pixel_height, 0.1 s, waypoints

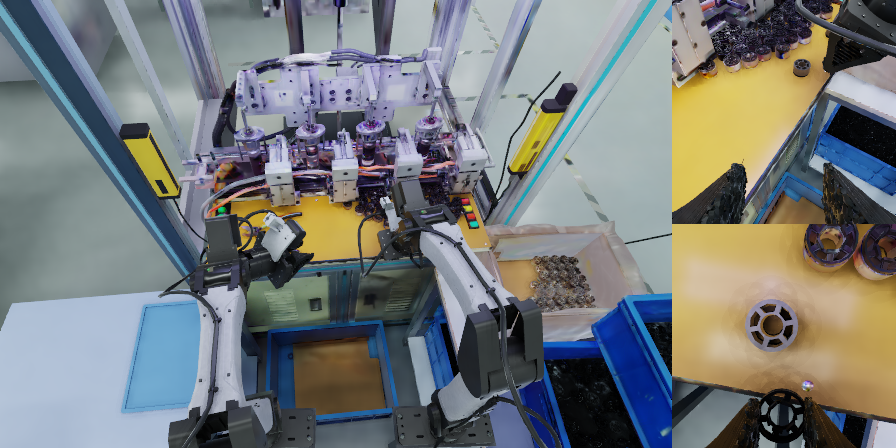R 139 773 463, -11 93 35, 96 2 27, 23. L -66 677 399, 72 47 52, 59 -1 -81, 39. Camera 1015, 0 82 57, 100 0 0

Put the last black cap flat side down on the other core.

R393240256508501501496 L303251338501500501499
